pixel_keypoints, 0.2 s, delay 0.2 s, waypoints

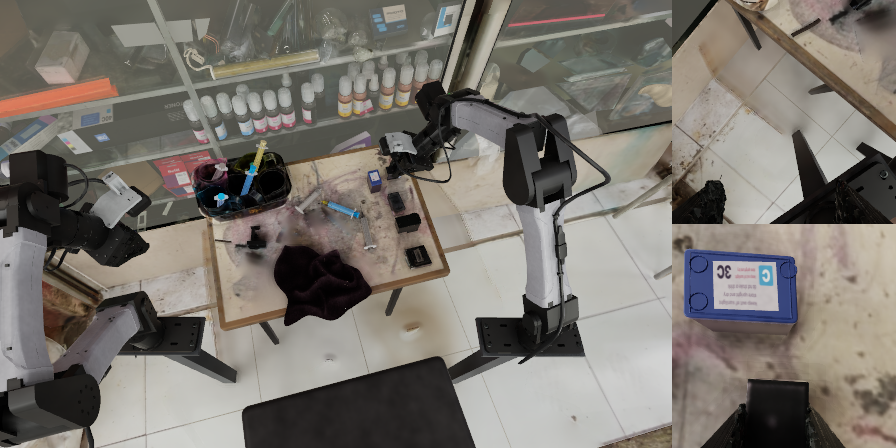R 151 -138 990, -54 47 70, -23 -88 41, 25. L -375 31 715, 23 17 96, 81 52 -28, 52. Camera 837, -1 -48 -88

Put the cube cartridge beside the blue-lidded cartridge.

R591385504560437500556420498 L244509500313541499286509501
